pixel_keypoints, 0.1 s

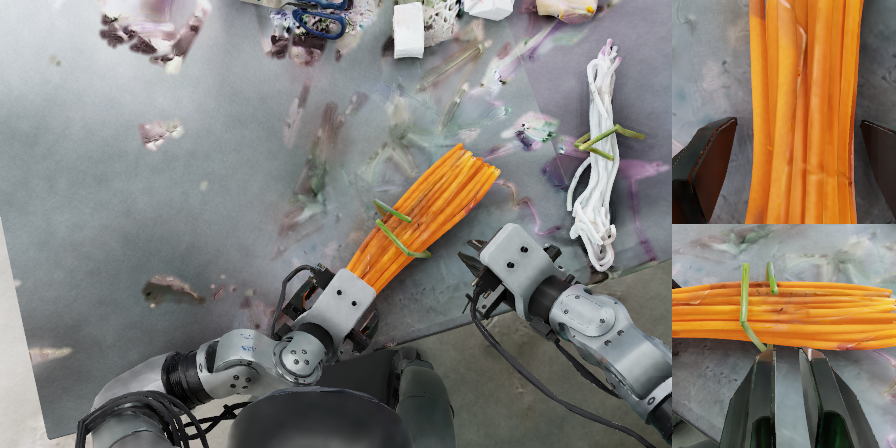R 153 32 744, -56 -39 73, 68 -72 13, 11. L 17 93 835, 40 -38 84, 79 61 -10, 71. Camera 853, 0 -16 -99

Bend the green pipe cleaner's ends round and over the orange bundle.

R719619500624559500644525500 L473683494545641493484571493
